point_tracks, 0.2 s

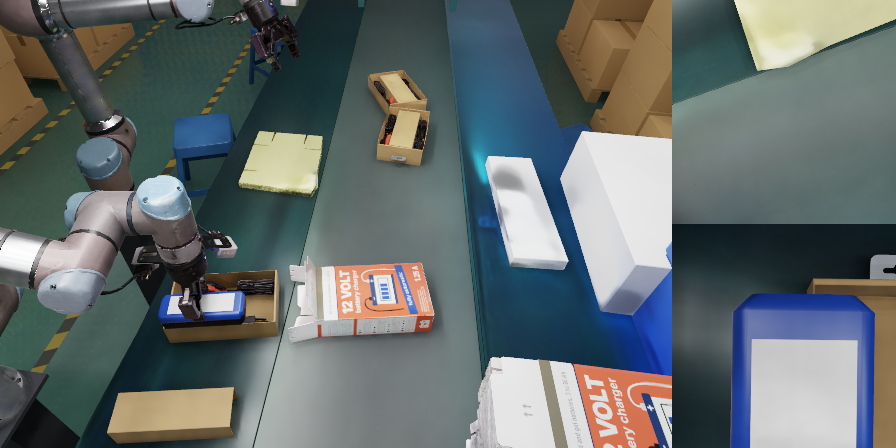R -286 168 939, 0 71 71, -8 -71 70, 64. L -126 -427 1180, 44 78 45, 47 -62 62, 87. Camera 961, 0 -70 -71
0: (187.8, 267.4, 0.854)
1: (198.2, 320.4, 0.909)
2: (203.7, 287.3, 0.969)
10: (265.9, 19.4, 1.126)
11: (299.3, 55.9, 1.213)
12: (277.6, 72.0, 1.147)

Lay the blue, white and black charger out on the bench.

0: (177.3, 271.2, 0.830)
1: (190.1, 316.8, 0.899)
2: (193.4, 299.2, 0.930)
10: (265.9, 19.4, 1.126)
11: (299.4, 56.0, 1.214)
12: (277.6, 72.1, 1.147)
